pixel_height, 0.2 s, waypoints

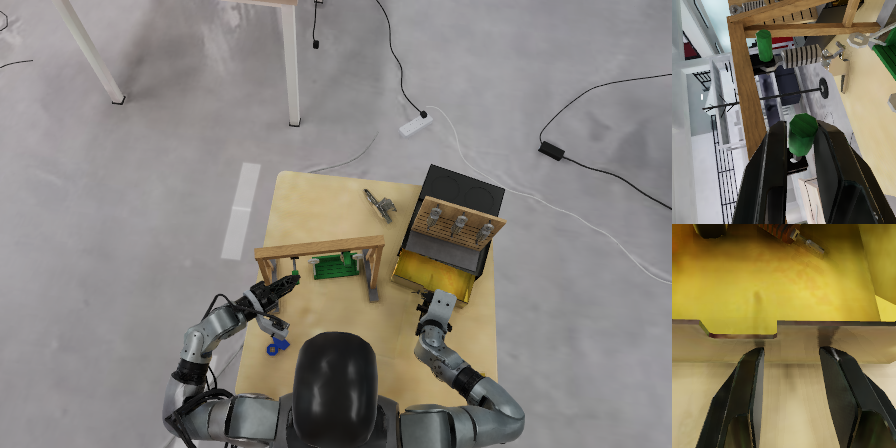R 274 1040 270, 31 56 77, 93 1 -37, 29. L -68 865 265, 79 22 58, -26 97 -1, 14. Camera 1073, 2 91 42, 100 -2 0

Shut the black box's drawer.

R440294036501502500500 L295280207500499499486
